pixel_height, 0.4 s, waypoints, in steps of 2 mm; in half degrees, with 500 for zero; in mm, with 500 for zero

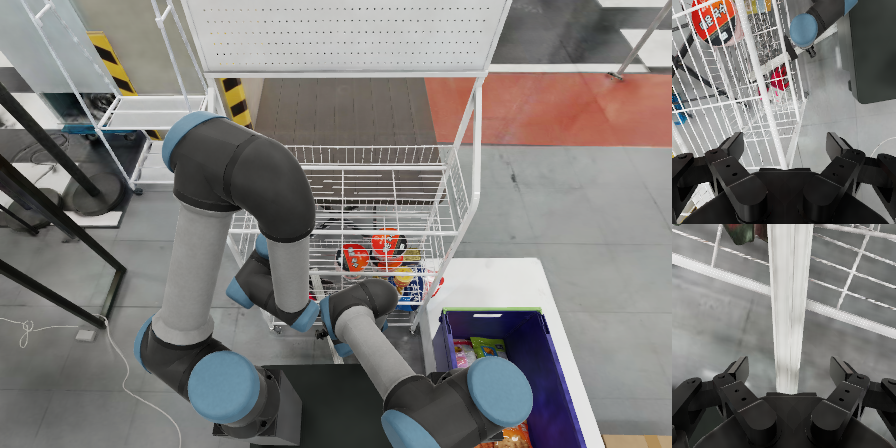R -33 1648 477, 0 100 1, 95 0 30, 85. L -182 1044 499, -7 98 20, -23 18 -95, 85. Camera 1817, -1 84 54, 100 1 0

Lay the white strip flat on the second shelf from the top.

R333335084499500500500 L281272386
